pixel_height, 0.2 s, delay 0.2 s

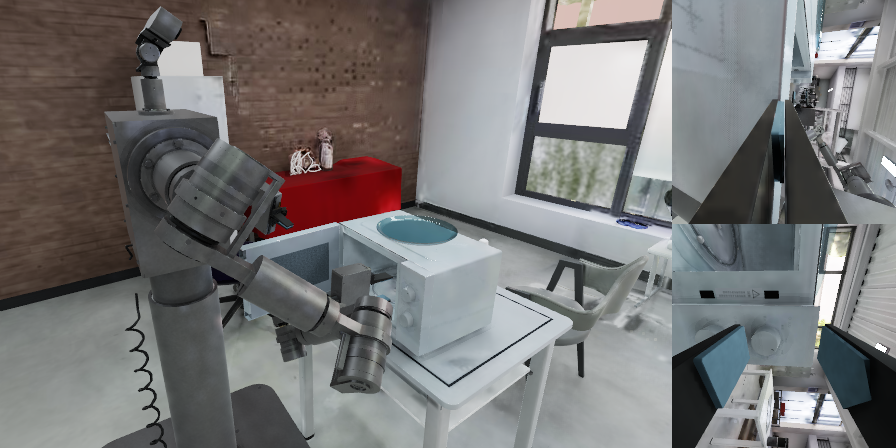R 122 490 865, 83 6 56, 5 -100 4, 55. L -157 433 1175, 75 32 -58, 25 -95 -21, 0. Base. Camera 705, 0 34 94, 100 0 0

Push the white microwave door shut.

R384292207503504497501 L284232250501498501500 B500500500
